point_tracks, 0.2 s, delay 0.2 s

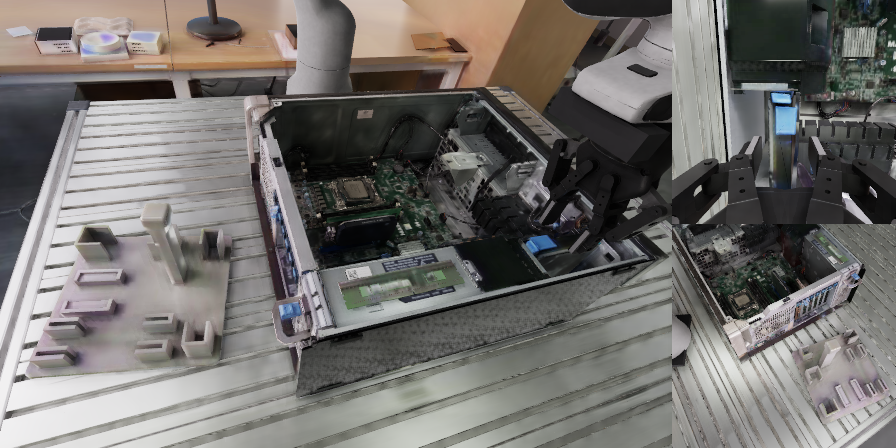R 282 4 422, -10 72 68, -30 -68 67, 42. Camera 466, 12 -66 -74
0: (635.6, 139.4, 0.340)
1: (587.6, 245.2, 0.401)
2: (549.3, 210.4, 0.443)

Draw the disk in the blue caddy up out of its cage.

0: (627.6, 155.8, 0.353)
1: (583.9, 256.8, 0.413)
2: (546.8, 222.1, 0.455)
